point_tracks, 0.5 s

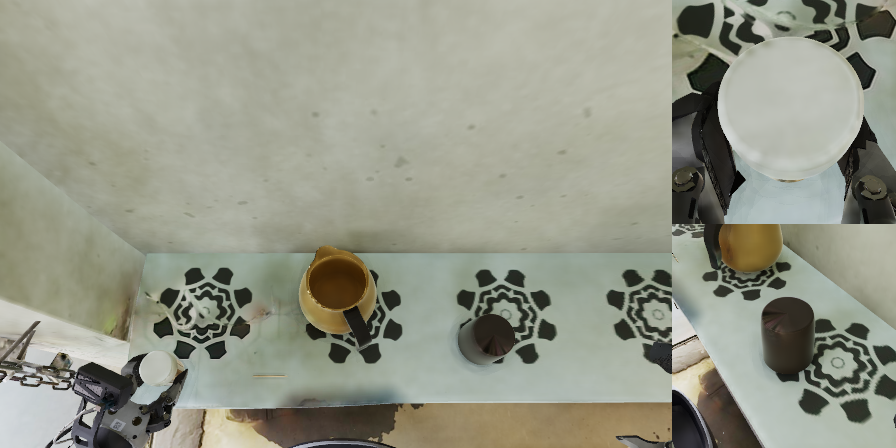R 361 196 529, -81 -47 34, 57 -75 33, 120. L -267 228 685, 32 -60 73, 94 32 -15, 50. Camera 762, -1 -41 -91
0: (746.6, 450.0, 0.488)
1: (613.0, 438.6, 0.506)
2: (653.7, 337.2, 0.552)
10: (112.5, 443.6, 0.598)
11: (185.7, 377.8, 0.680)
12: (146.3, 361.3, 0.691)

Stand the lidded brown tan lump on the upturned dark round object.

0: (746.3, 449.8, 0.488)
1: (612.7, 438.5, 0.506)
2: (653.5, 337.0, 0.552)
10: (127.3, 406.9, 0.525)
11: (211.4, 345.0, 0.603)
12: (181.5, 325.5, 0.615)
